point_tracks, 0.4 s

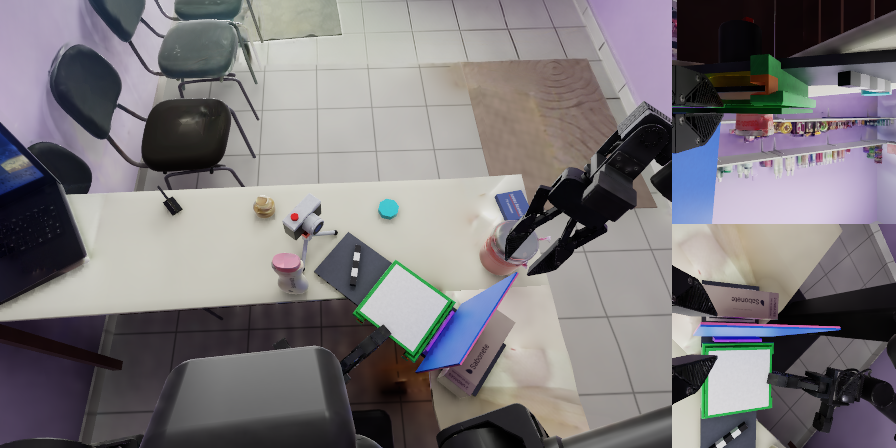R 304 59 657, -36 71 60, -78 -59 23, 35. L 100 233 857, 77 -57 28, 0 -44 -90, 5. Camera 919, 0 -45 -89
0: (575.1, 205.5, 0.585)
1: (537.4, 270.3, 0.651)
2: (507.4, 249.7, 0.663)
10: (339.3, 371.4, 0.823)
11: (383.4, 332.4, 0.846)
12: (382.2, 334.7, 0.868)

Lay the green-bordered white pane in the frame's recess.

0: (575.0, 205.6, 0.585)
1: (537.4, 270.5, 0.651)
2: (507.1, 249.7, 0.663)
10: (339.8, 372.8, 0.828)
11: (383.4, 333.9, 0.853)
12: (382.4, 335.8, 0.871)
